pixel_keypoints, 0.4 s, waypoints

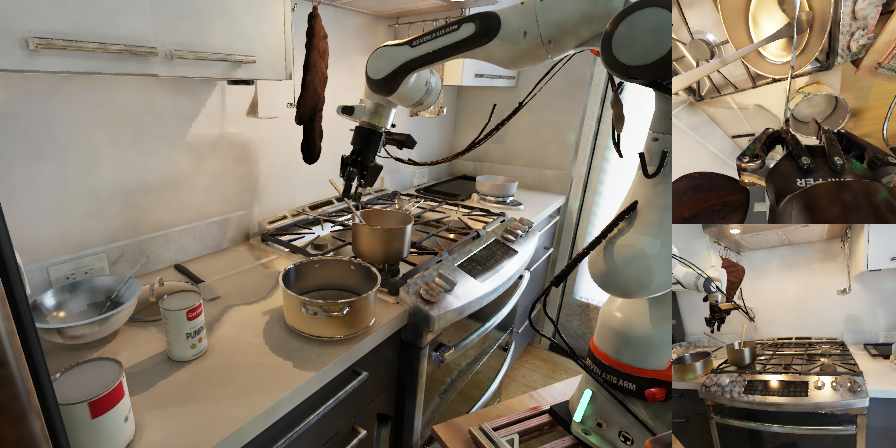R 37 -68 939, -28 95 16, 53 29 -79, 43. Camera 481, 1 -95 -33

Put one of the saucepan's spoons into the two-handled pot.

R529397533507462529519471535
